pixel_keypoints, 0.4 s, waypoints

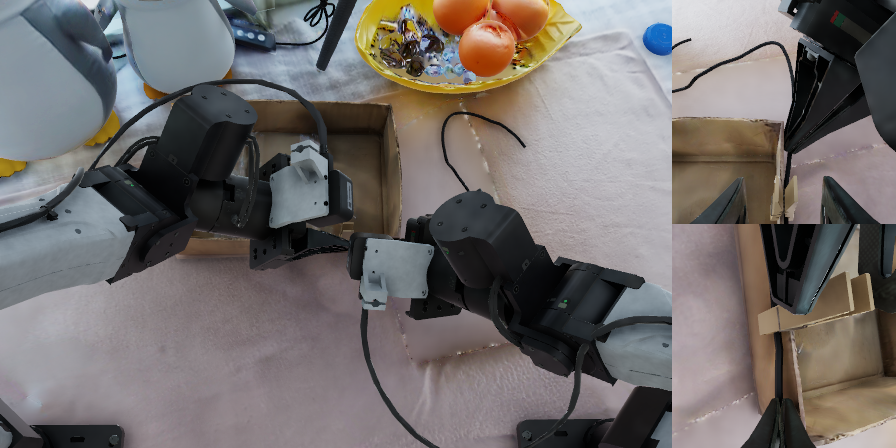R 60 26 681, -54 -21 82, 10 -98 -18, 3. L 4 2 642, 83 16 54, 4 94 -34, 38. Camera 709, 5 -36 -93

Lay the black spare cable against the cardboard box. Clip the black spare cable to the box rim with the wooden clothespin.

R636591488556569491559519487 L387466480496541480494456483
